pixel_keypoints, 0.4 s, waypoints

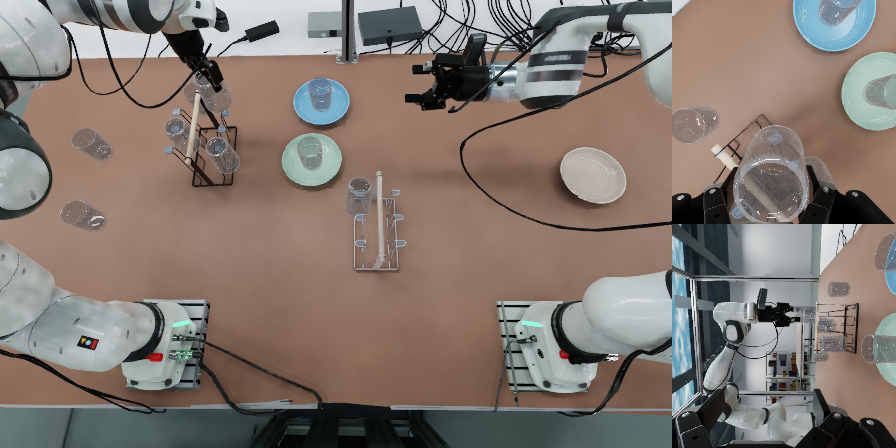R 168 -324 729, -100 0 3, 3 32 95, 88. L -343 -381 844, 2 33 94, 77 59 -22, 68. Camera 936, -2 -32 -95

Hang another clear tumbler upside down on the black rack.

R623292500576264495567318504 L366266587389322582378309570
